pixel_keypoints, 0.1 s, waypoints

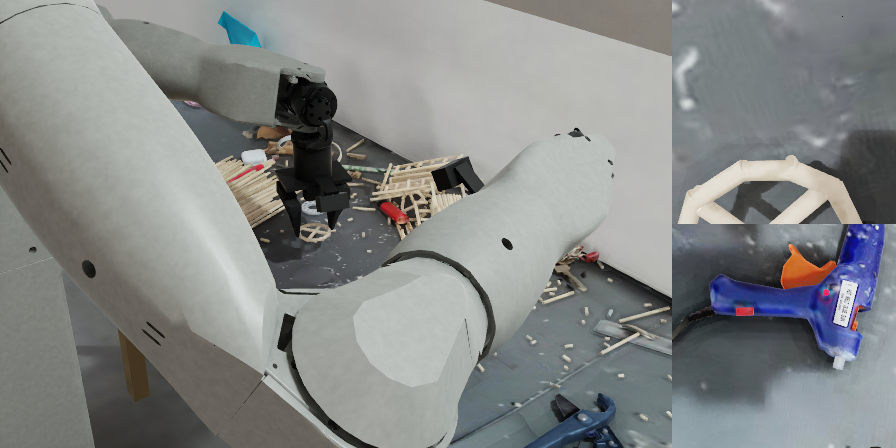R 148 58 998, -40 51 76, 71 -35 61, 46. L -34 3 1332, 0 87 50, -94 17 -29, 54. Camera 703, 0 -87 -49

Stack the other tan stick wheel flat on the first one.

R681499501605595499642560502 L478398499459507501498495499
